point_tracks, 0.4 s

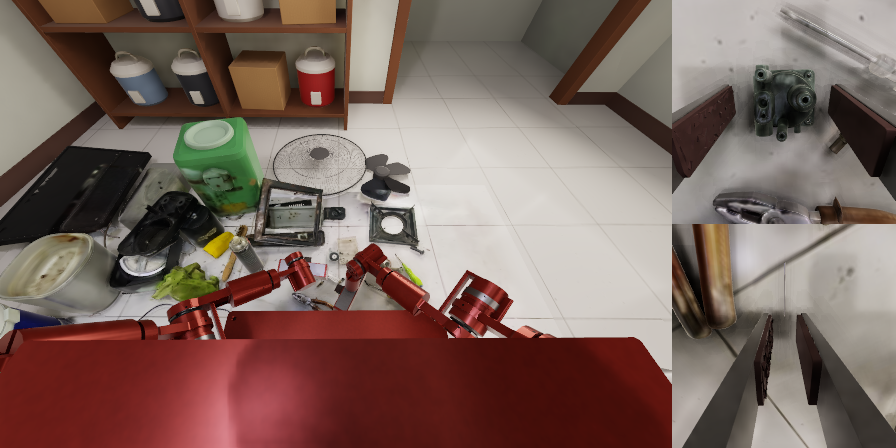R 47 295 851, -1 58 81, 47 -71 51, 15. L -107 208 914, 3 37 93, 99 10 -7, 61. Base. Camera 884, 0 -58 -81
0: (350.5, 292.4, 0.753)
1: (346.5, 307.5, 0.842)
2: (350.7, 299.1, 0.860)
10: (304.5, 270.5, 0.803)
11: (319.4, 277.1, 0.911)
12: (299.3, 274.7, 0.917)
base: (0.000, 0.000, 0.000)

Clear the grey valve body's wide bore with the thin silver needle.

0: (351.1, 292.6, 0.757)
1: (347.1, 307.6, 0.846)
2: (351.4, 299.3, 0.864)
10: (304.5, 270.3, 0.804)
11: (319.1, 276.9, 0.912)
12: (299.5, 274.6, 0.918)
